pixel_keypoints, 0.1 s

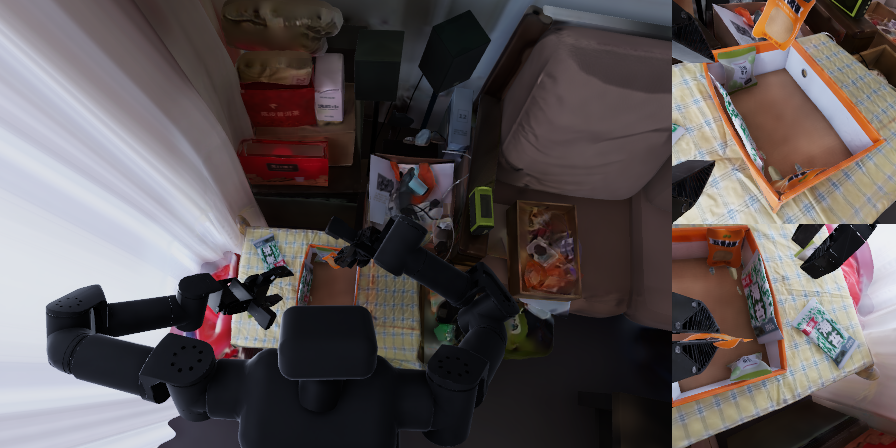R 12 100 1255, -43 25 87, 37 -83 42, 7. L -151 185 1289, 59 -2 81, -42 85 32, 87. Camera 1417, 0 -33 -94

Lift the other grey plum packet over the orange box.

R521531499507548508510539503 L414597508426616510449576519
